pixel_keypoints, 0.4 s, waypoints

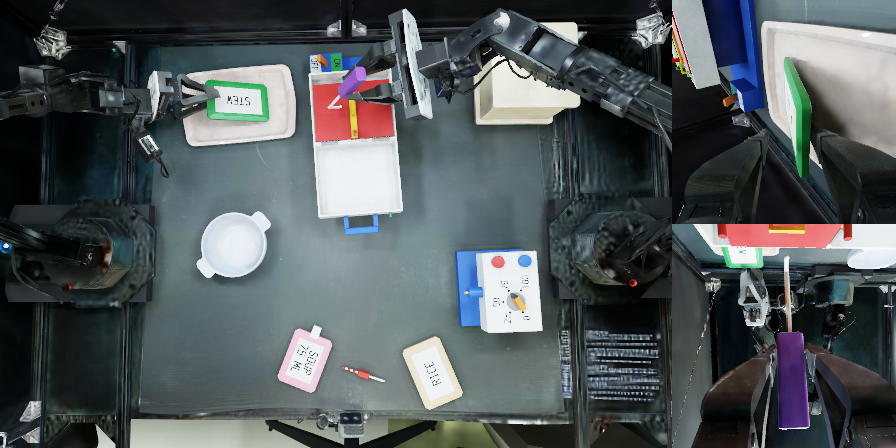R 25 -206 674, -84 16 52, 15 99 -7, 20. L -233 -234 830, 87 -6 49, -48 11 87, 29. Camera 871, -2 -7 -100

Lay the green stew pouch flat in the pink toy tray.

R591255500515288499517306501 L309303494370326520384303490
